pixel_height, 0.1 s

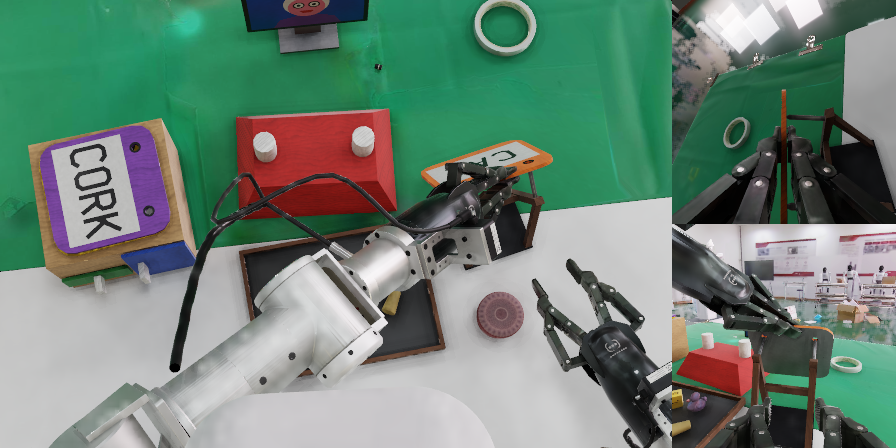R 284 1190 239, -47 26 84, 87 0 49, 46. L 215 1138 363, 63 53 56, 28 52 -81, 5. Camera 1314, 0 97 26, 100 0 0

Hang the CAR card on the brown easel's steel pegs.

R556280124500500500502 L506182172500500500495
